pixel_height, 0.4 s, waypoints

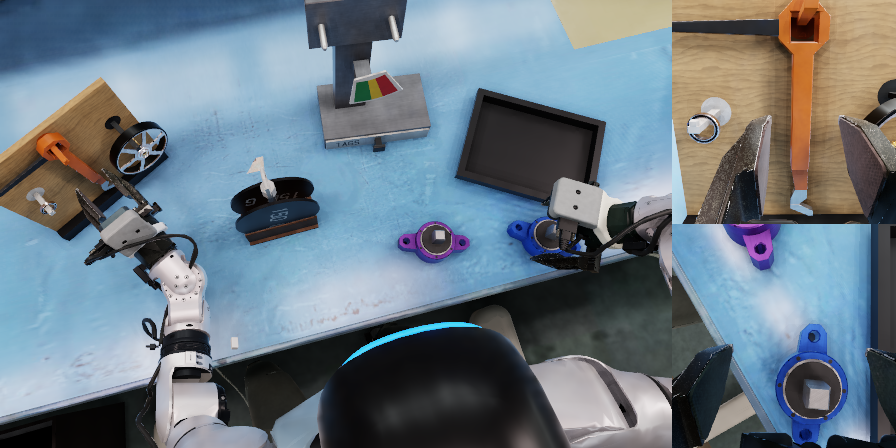R 295 639 176, -49 86 15, 29 0 96, 80. L -325 594 226, -67 -26 70, 72 -2 69, 38. Camera 720, 0 96 28, 100 0 0

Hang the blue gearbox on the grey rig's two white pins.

R571235058500509499501 L096186127500500500500
